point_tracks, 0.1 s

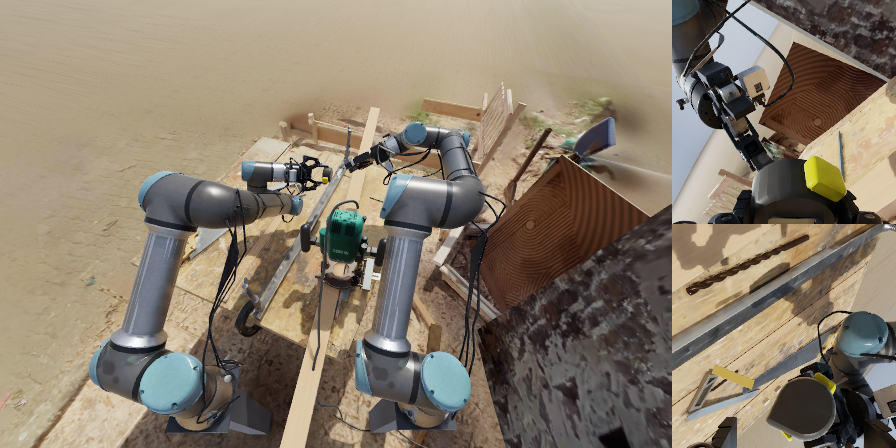R 45 -222 1116, -90 39 20, -20 3 -98, 87. L -43 -201 1120, 93 -2 37, -10 95 30, 61. Camera 923, 2 -64 -77
0: (374.6, 156.1, 1.093)
1: (349.1, 171.2, 1.168)
2: (344.9, 166.9, 1.064)
10: (296.5, 173.1, 1.076)
11: (324.6, 184.5, 1.133)
12: (326.4, 164.5, 1.108)

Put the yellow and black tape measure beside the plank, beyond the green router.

0: (373.5, 155.9, 1.092)
1: (347.9, 171.0, 1.167)
2: (343.8, 166.3, 1.062)
10: (297.6, 173.1, 1.080)
11: (326.3, 179.6, 1.127)
12: (327.1, 169.4, 1.116)
